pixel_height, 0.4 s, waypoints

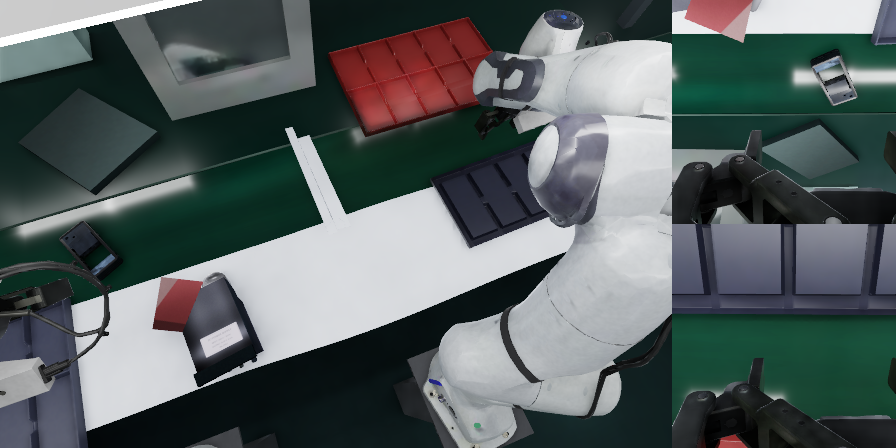R 425 818 632, 5 100 4, -93 6 -36, 88. L -452 565 134, -16 88 45, -94 -1 -33, 88. Camera 957, 0 91 41, 100 0 0

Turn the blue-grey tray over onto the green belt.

R496140072495499505500
